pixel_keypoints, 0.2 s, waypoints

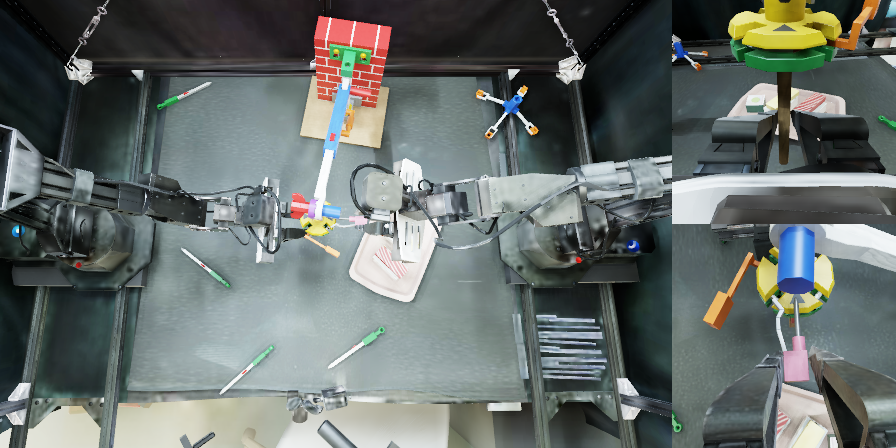R 42 -6 665, -71 11 70, 7 -97 22, 15. L -35 3 756, 96 10 26, -5 98 -20, 10. Camera 877, 1 -23 -97

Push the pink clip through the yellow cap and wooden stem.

R585478496522502495523484490 L418488500482505502482490500
